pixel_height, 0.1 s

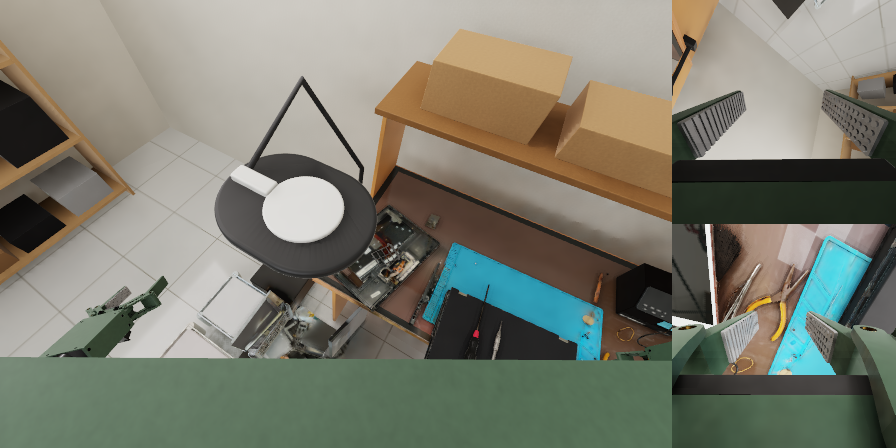R 728 805 106, 0 100 0, -99 0 17, 59. L -433 636 259, 1 54 84, -96 25 -15, 85. Base. Camera 866, 0 83 56, 100 -1 0

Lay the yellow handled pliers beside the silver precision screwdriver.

R621370050499501500461 L147285230500500500500 B500500500
